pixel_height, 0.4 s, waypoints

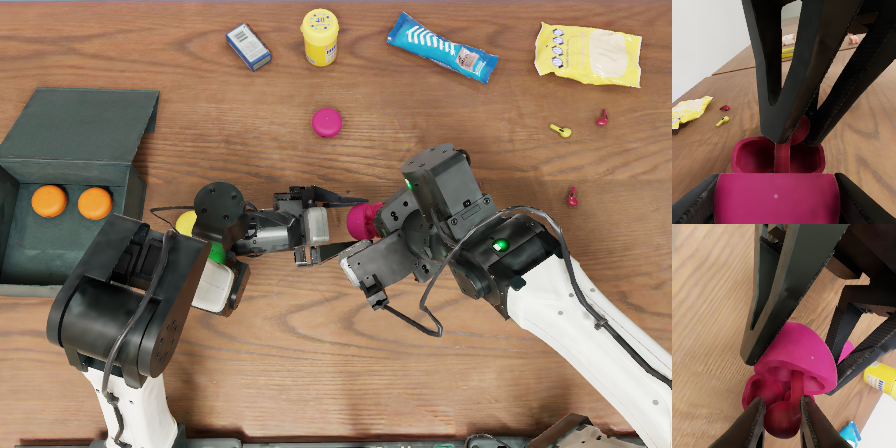R 64 745 257, -42 82 39, -51 -57 65, 17. L 36 769 269, 99 2 11, 10 22 -97, 49. Camera 906, 1 94 33, 100 -1 0

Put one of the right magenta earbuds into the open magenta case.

R379225163501498501493 L361222136500500500493
